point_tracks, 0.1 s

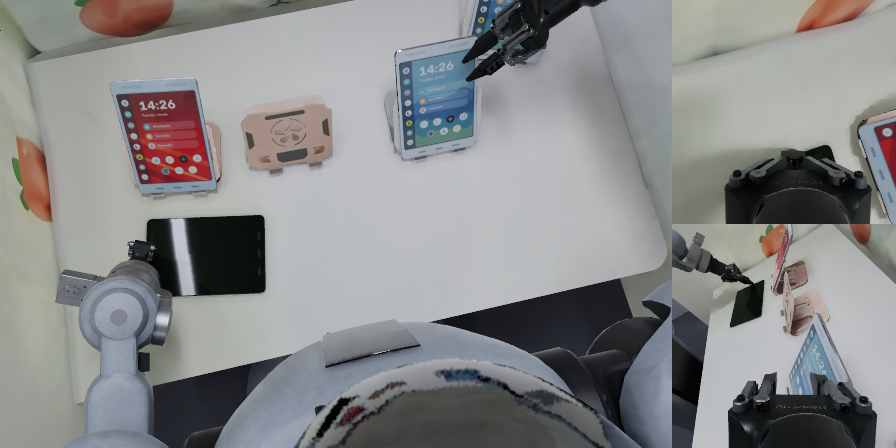R 200 -235 882, -68 45 58, -1 -80 60, 40. L -328 47 1003, -23 -22 95, 25 -95 -17, 0. Camera 1005, 0 -18 -98
0: (541.2, 14.1, 0.812)
1: (473.3, 79.7, 0.864)
2: (467.4, 54.2, 0.900)
10: (136.3, 273.3, 0.890)
11: (143.7, 246.3, 1.002)
12: (141.4, 257.5, 1.005)

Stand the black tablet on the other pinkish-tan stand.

0: (541.1, 13.9, 0.812)
1: (473.3, 79.7, 0.864)
2: (467.4, 54.0, 0.900)
10: (143.4, 272.4, 0.889)
11: (151.6, 244.4, 1.001)
12: (149.1, 255.5, 1.005)
